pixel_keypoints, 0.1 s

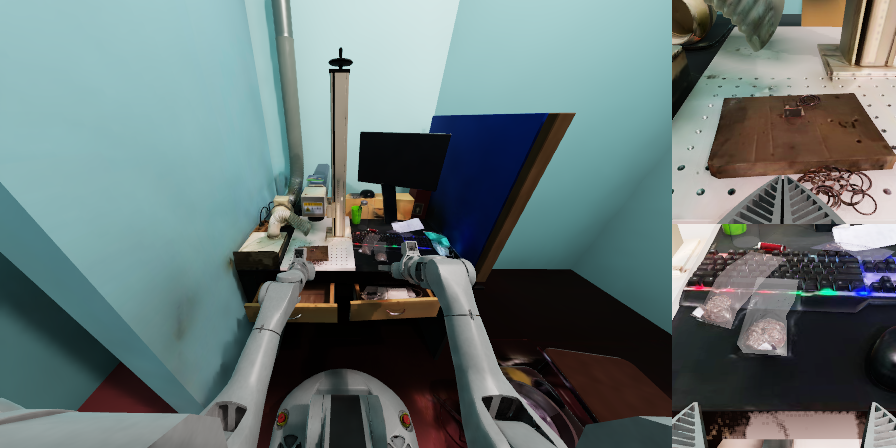R 255 191 818, 0 20 98, 100 3 0, 119. L -132 185 876, 1 1 100, 100 1 -1, 0. Base. Camera 608, 0 -87 -49

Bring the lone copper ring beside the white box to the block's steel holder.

R568566500 L467569505474559504470560504 B500500500
